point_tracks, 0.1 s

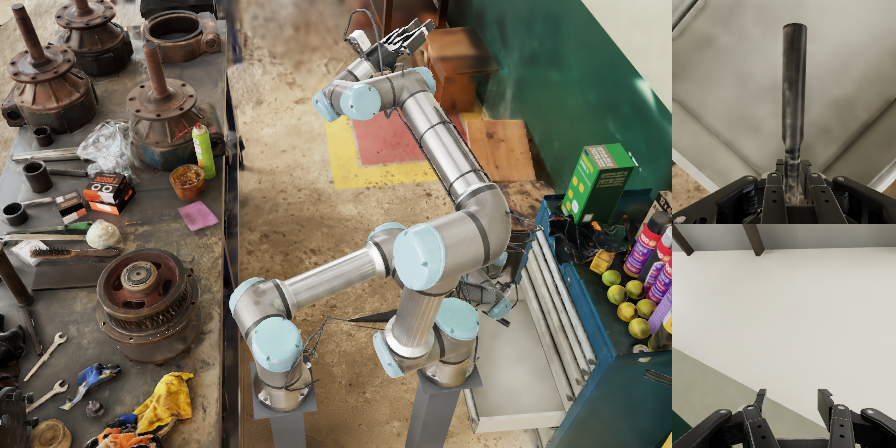R 207 -471 1437, 75 -65 9, 38 31 -87, 56. L 508 293 2215, -4 64 77, -68 55 -49, 20. Camera 2138, 0 -68 -73
0: (385.6, 56.3, 1.426)
1: (415.6, 24.1, 1.471)
2: (431.9, 25.0, 1.404)
10: (483.3, 286.0, 2.123)
11: (472.7, 307.9, 2.205)
12: (478.9, 301.2, 2.225)

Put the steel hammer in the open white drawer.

0: (385.6, 56.3, 1.426)
1: (415.5, 24.2, 1.471)
2: (431.9, 25.1, 1.404)
10: (482.4, 288.6, 2.134)
11: (473.6, 308.6, 2.221)
12: (476.7, 305.3, 2.231)
